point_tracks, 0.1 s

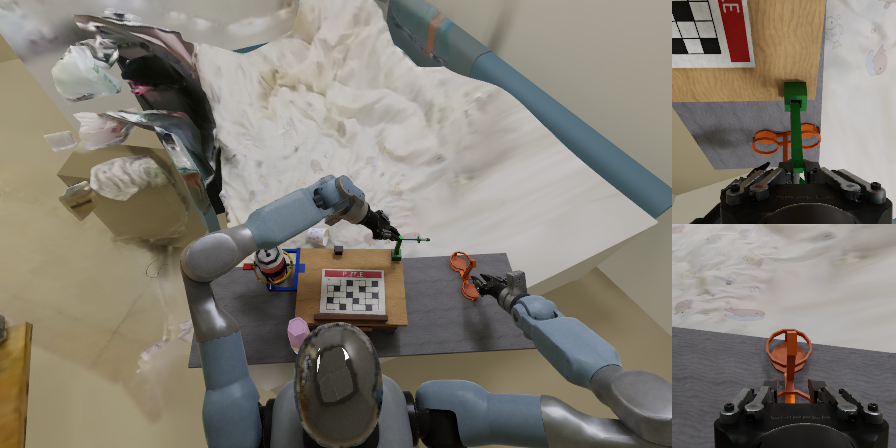R 461 171 1226, -12 -18 98, 98 -17 9, 31. L 193 44 1152, 70 41 59, 2 -83 56, 12. Camera 1296, -2 -56 -83
0: (497.1, 289.6, 1.109)
1: (469.8, 278.0, 1.224)
2: (484.6, 275.1, 1.228)
10: (374.0, 222.2, 1.082)
11: (398.6, 234.0, 1.161)
12: (399.5, 242.8, 1.143)

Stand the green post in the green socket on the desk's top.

0: (496.9, 289.7, 1.109)
1: (469.5, 278.1, 1.224)
2: (484.6, 275.1, 1.228)
10: (374.2, 223.1, 1.087)
11: (398.4, 236.5, 1.164)
12: (399.0, 242.0, 1.153)
